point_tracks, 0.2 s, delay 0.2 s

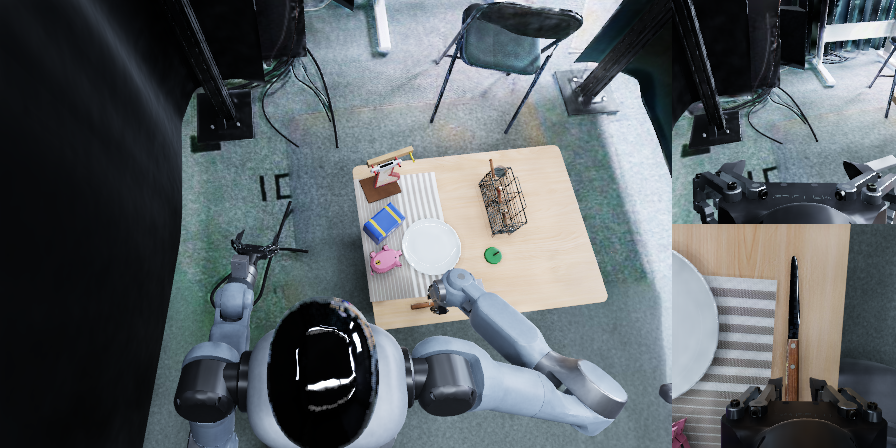R 305 257 1330, -3 32 95, 16 93 -32, 29. L -244 24 1331, 9 -61 79, 99 12 -2, 103. Camera 1393, 1 -31 -95
0: (440.4, 297.9, 1.217)
1: (428.7, 296.1, 1.338)
2: (432.3, 311.2, 1.323)
10: (251.1, 256.5, 1.237)
11: (279.4, 233.9, 1.330)
12: (241.7, 229.2, 1.333)

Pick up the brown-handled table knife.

0: (438.4, 298.5, 1.241)
1: (427.2, 296.7, 1.362)
2: (430.6, 311.2, 1.347)
